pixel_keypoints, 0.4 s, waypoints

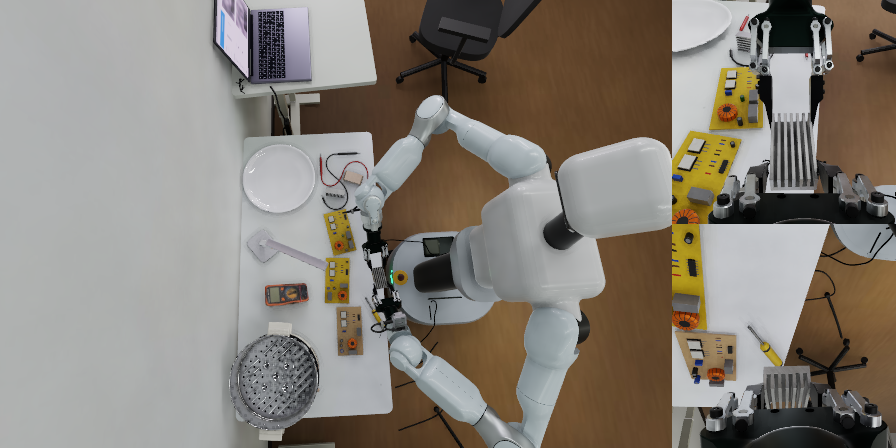R 156 170 1297, 15 89 43, 98 -18 4, 44. L 167 227 1285, -14 -55 82, 98 -19 4, 44. Camera 1452, 0 -23 -97

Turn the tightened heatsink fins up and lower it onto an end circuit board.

R535532503531575503544571503 L549633502548594502534598502
